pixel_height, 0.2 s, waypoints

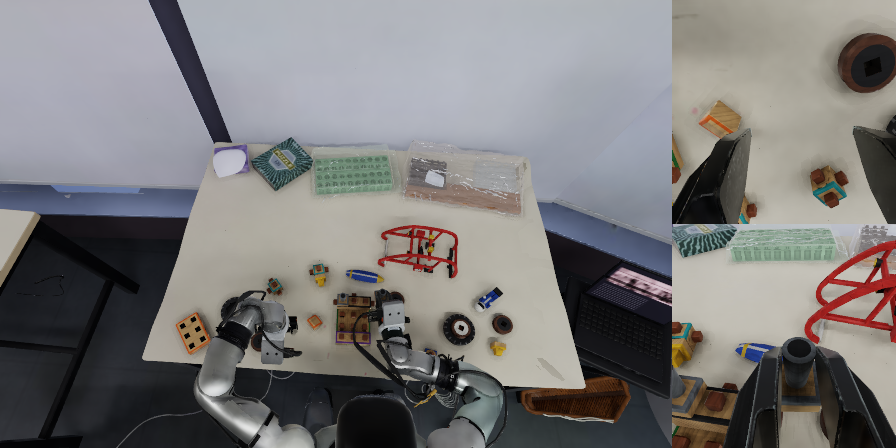R 120 891 273, -11 27 96, 99 2 11, 18. L -144 918 188, -2 100 2, -100 -2 3, 57. Camera 1021, 0 88 48, 100 0 0

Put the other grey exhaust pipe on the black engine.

R370296122502513497485 L281330103500500500501
